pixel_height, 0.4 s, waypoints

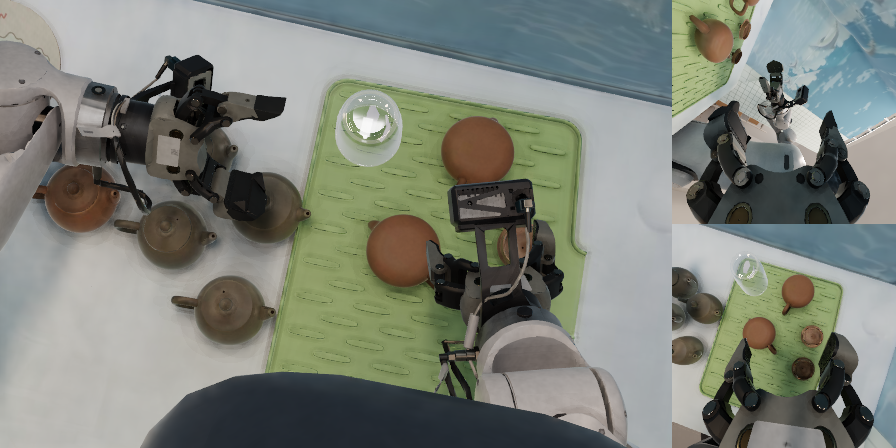R 143 876 182, -7 70 71, 99 0 10, 100. L -58 817 252, 98 13 -15, 19 -80 57, 99. Camera 1012, 0 97 22, 100 0 0

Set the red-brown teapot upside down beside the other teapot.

R486243137501500500499 L274156195500500500501
